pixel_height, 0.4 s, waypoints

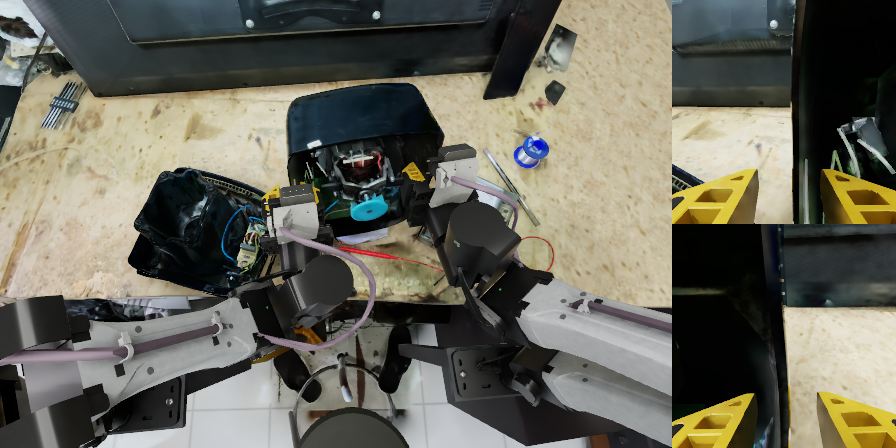R 145 475 253, -17 25 95, 98 -1 18, 30. L -63 468 208, -18 8 98, 98 3 18, 31. Camera 611, 1 95 32, 100 -1 0

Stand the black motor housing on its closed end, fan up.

R421163143500497500499 L293186143499501499499
